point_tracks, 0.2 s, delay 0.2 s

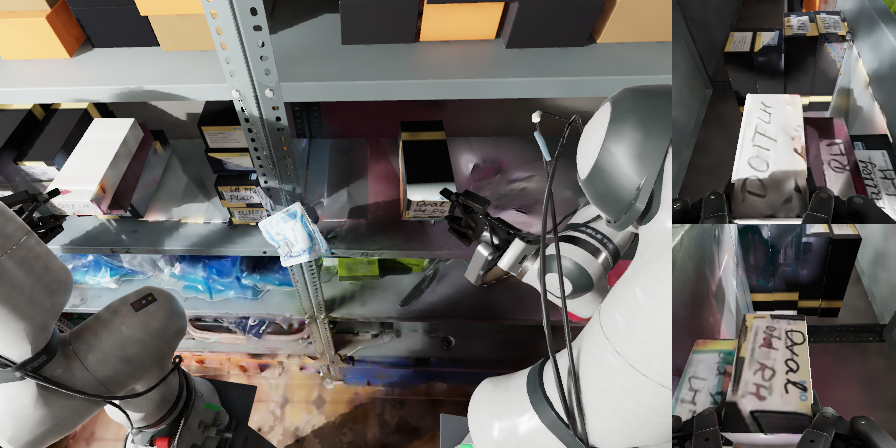R 235 -50 888, -70 -56 45, -5 -59 -81, 62. L -588 -48 865, 76 -55 35, 5 58 81, 52. Camera 796, -5 -59 -81
0: (489.5, 232.4, 0.834)
1: (439.4, 212.9, 0.921)
2: (445.5, 189.4, 0.855)
10: (4.8, 232.6, 0.824)
11: (72.9, 211.8, 0.895)
12: (52.7, 190.7, 0.836)

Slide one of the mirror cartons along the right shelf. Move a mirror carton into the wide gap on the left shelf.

0: (508.2, 230.6, 0.806)
1: (456.4, 205.1, 0.877)
2: (460.2, 192.7, 0.844)
10: (6.7, 229.7, 0.794)
11: (71.6, 202.7, 0.849)
12: (62.2, 192.6, 0.822)
